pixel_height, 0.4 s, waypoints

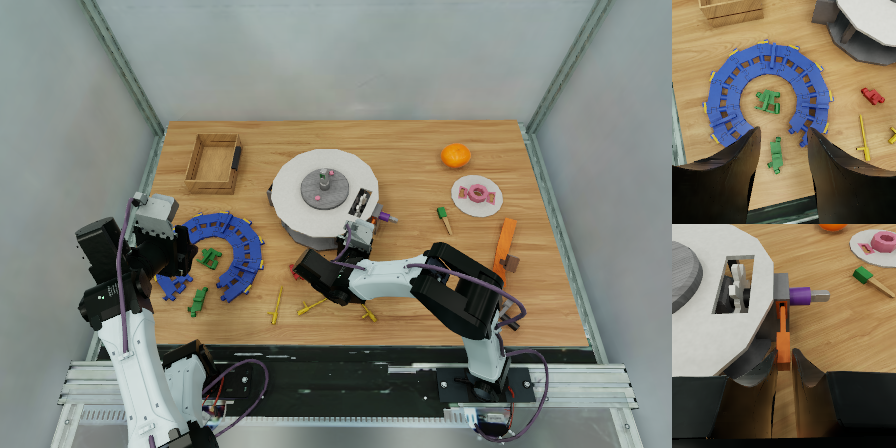R 56 862 460, 41 16 90, 91 0 -42, 12. L -325 725 372, 20 54 81, 97 1 -25, 43. Camera 941, -2 86 50, 100 2 0

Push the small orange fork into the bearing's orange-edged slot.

R366235079500500500488 L183247216500500500501
